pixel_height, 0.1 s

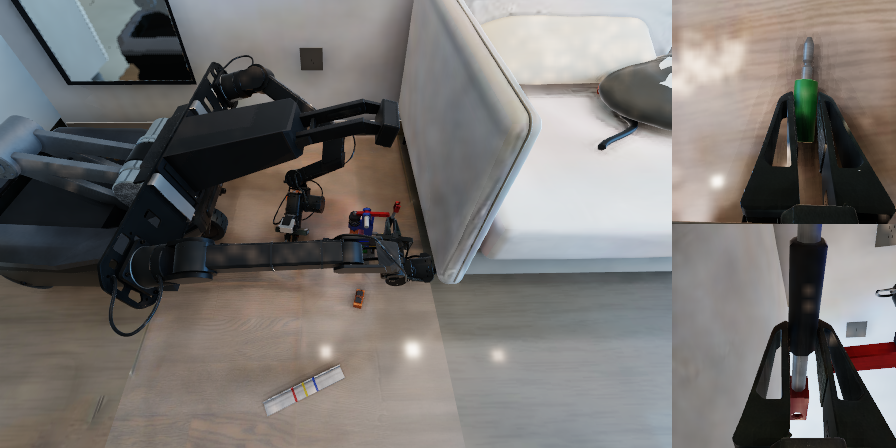R 173 790 620, 4 0 100, -99 -14 4, 15. L -149 963 626, -11 70 -71, -99 1 16, 13. Camera 980, 1 79 61, 100 -1 0

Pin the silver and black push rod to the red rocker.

R391222190500500500485 L290251021500500500487
